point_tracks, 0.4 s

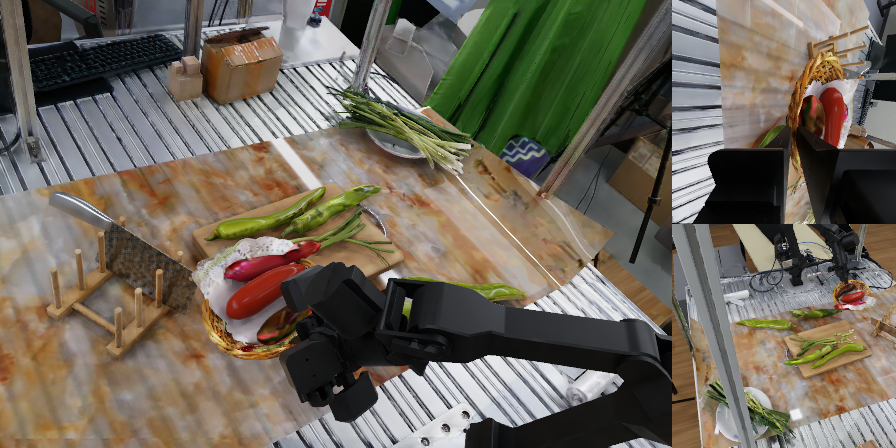R -49 159 755, -61 20 77, -38 -92 -7, 3. Camera 804, 23 -68 -69
0: (356.5, 340.9, 0.663)
1: (302.2, 352.2, 0.756)
2: (295.5, 336.4, 0.754)

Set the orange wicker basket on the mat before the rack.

0: (331.4, 405.0, 0.623)
1: (269.0, 416.0, 0.706)
2: (260.4, 403.4, 0.702)
